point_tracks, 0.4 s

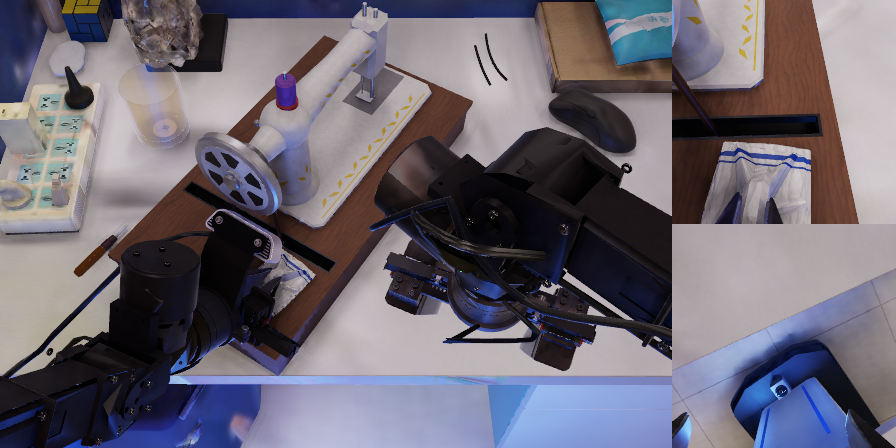R 126 88 634, 11 39 92, 91 33 -25, 79. L -73 61 770, 49 -29 82, 82 46 -33, 14. Camera 745, -1 -57 -82
0: (491.3, 280.9, 0.525)
1: (426.9, 303.3, 0.647)
2: (534.8, 344.8, 0.622)
10: (194.2, 326.6, 0.671)
11: (280.3, 288.7, 0.764)
12: (255.4, 273.5, 0.775)

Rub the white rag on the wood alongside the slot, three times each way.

0: (491.3, 280.9, 0.525)
1: (426.7, 303.3, 0.647)
2: (535.0, 344.8, 0.622)
10: (184.1, 327.7, 0.680)
11: (262.7, 290.2, 0.779)
12: (247.9, 281.5, 0.785)
